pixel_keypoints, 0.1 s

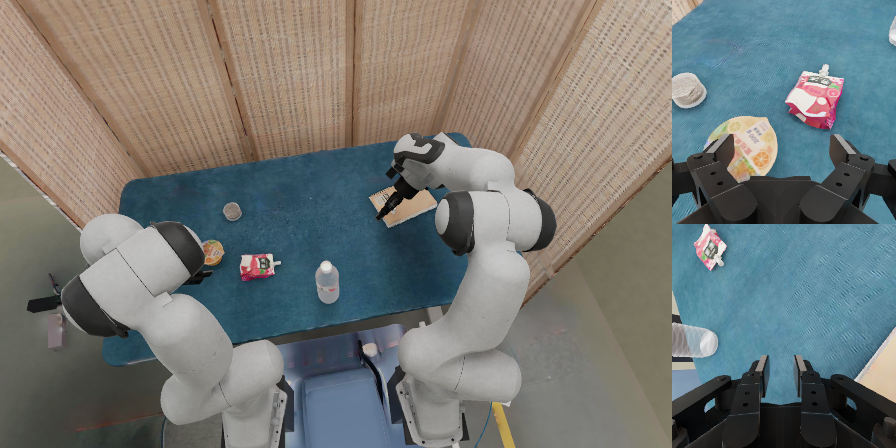R 152 -33 1308, -56 65 51, 37 -36 86, 24. L -415 116 1240, 62 -2 79, 51 77 -38, 85. Camera 1235, -1 -50 -86

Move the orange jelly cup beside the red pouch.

R567457500536492482541488492 L321572529366577517352536519
